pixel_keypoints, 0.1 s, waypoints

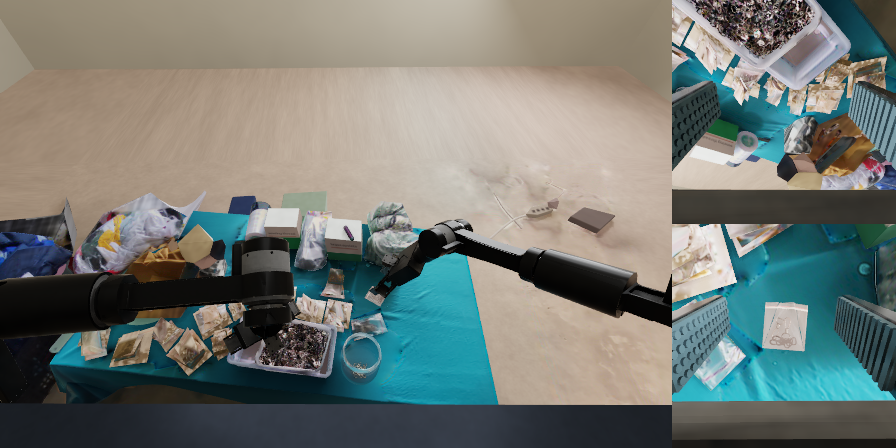R 129 172 954, -38 44 81, 47 -66 58, 69. L -160 226 703, -22 33 92, -83 43 -36, 83. Base. Camera 930, 1 -66 -75

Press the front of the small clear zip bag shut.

R566564488538604485550566492 L429650501405673499449634502
